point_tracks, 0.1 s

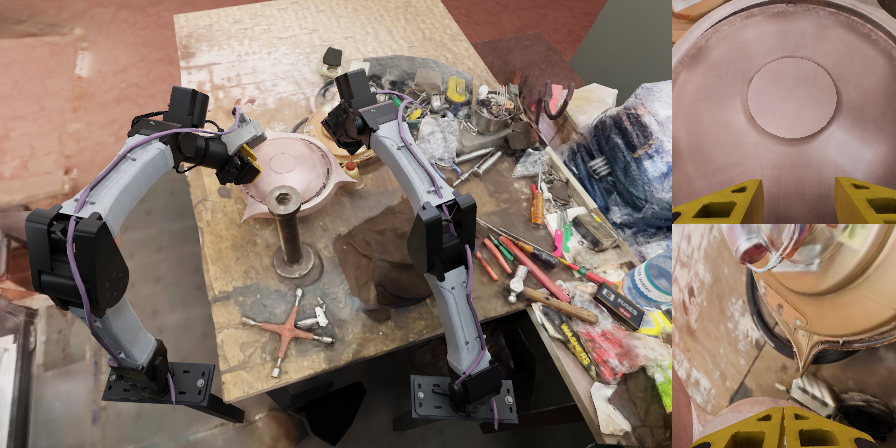R -3 -218 947, -34 -12 93, 63 71 32, 0. L -176 -128 861, 62 8 78, 46 76 -45, 32. Camera 874, 2 -50 -87
0: (353.7, 126.9, 0.835)
1: (331.9, 128.9, 0.944)
2: (337.3, 135.5, 0.950)
10: (205.9, 152.3, 0.767)
11: (258.9, 173.2, 0.850)
12: (250.0, 156.5, 0.873)

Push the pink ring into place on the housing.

0: (352.7, 128.0, 0.836)
1: (331.4, 130.2, 0.945)
2: (336.8, 136.7, 0.952)
10: (205.9, 152.4, 0.767)
11: (258.9, 173.3, 0.850)
12: (249.9, 156.4, 0.873)
